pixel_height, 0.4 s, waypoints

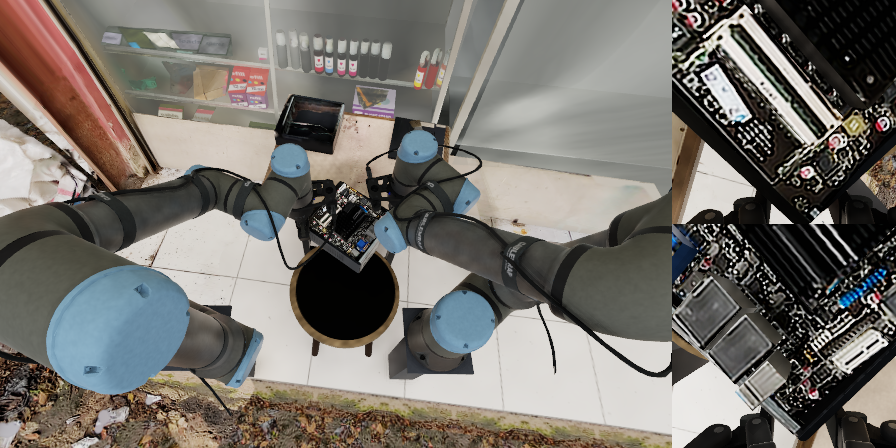R 166 893 482, -4 100 -1, -15 1 99, 40. L -80 892 454, 5 100 0, 16 0 -99, 42. Camera 968, 1 89 47, 100 -1 0

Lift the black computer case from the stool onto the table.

R395219077500510501473 L307220077500510500473
